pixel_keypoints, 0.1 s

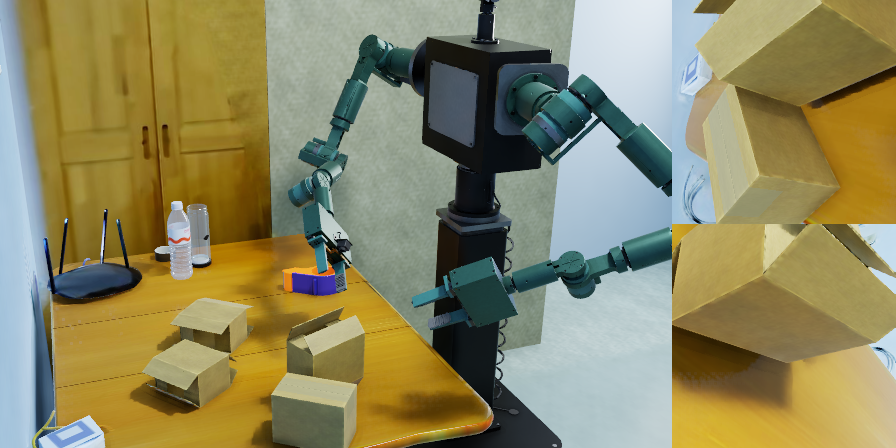R -9 120 1746, 10 75 -65, -47 -54 -70, 80. L 184 177 1557, -90 34 28, 44 59 68, 80. Camera 915, 0 -94 -34

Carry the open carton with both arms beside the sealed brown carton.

done
